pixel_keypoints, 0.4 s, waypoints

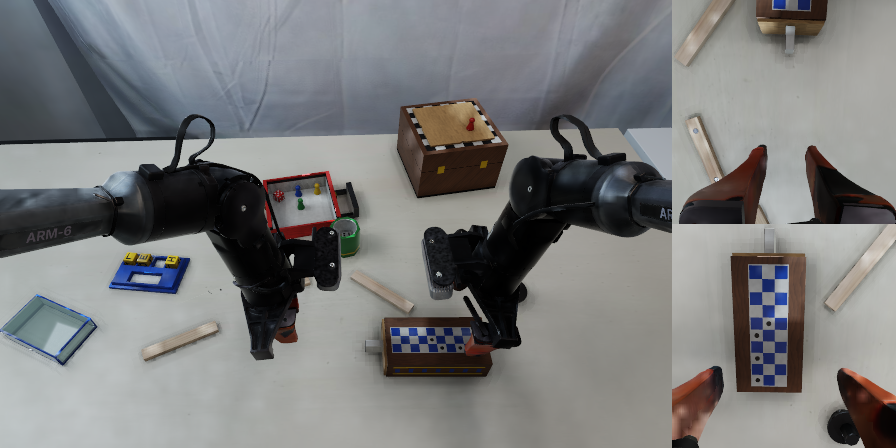R 170 114 580, -15 68 72, 3 -73 69, 91. L -61 123 570, 20 67 72, -1 73 -68, 31. Camera 592, -3 -68 -73

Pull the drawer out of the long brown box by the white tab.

R687564476657714474635594483 L445564511482675500484618506
